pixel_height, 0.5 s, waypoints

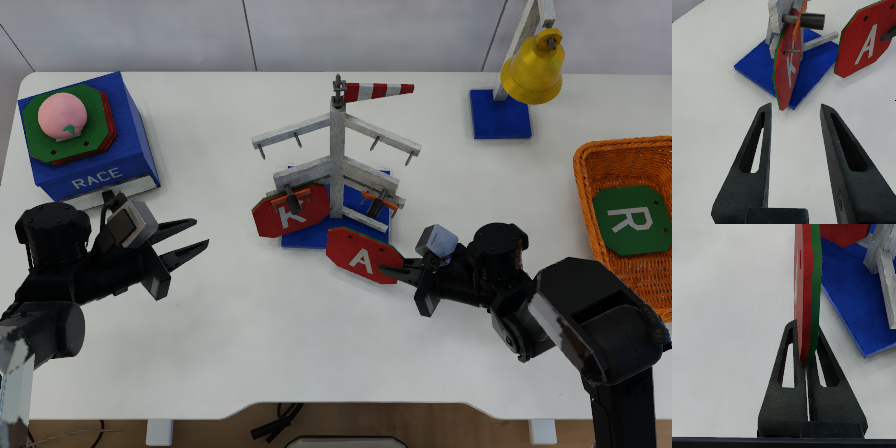R 76 952 306, -87 38 31, 39 16 91, 6. L -187 839 312, 76 39 53, 58 -2 -81, 33. Camera 1035, 0 93 36, 100 0 0

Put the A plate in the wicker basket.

R478264147477523519494 L208229109495529483501
